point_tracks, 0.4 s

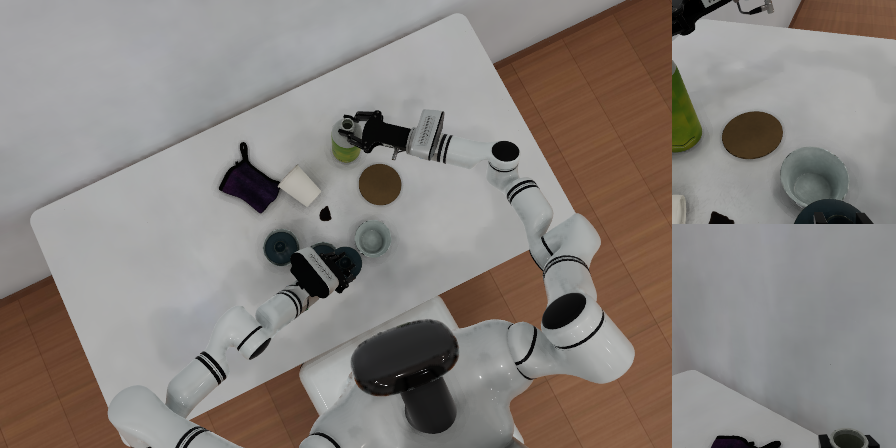R 25 -206 1257, -92 -26 29, 31 -94 13, 28. L 18 83 1273, 51 -32 79, 65 76 -11, 26. Camera 1402, 0 -14 -99
0: (402.5, 138.7, 1.222)
1: (344.4, 136.6, 1.254)
2: (351.4, 115.5, 1.260)
10: (313.9, 285.8, 1.178)
11: (351.5, 271.1, 1.271)
12: (337.6, 254.8, 1.276)

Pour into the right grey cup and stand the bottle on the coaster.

0: (401.8, 138.5, 1.221)
1: (344.7, 133.6, 1.253)
2: (349.9, 118.0, 1.258)
10: (313.7, 285.8, 1.178)
11: (349.7, 269.2, 1.271)
12: (339.2, 256.7, 1.275)
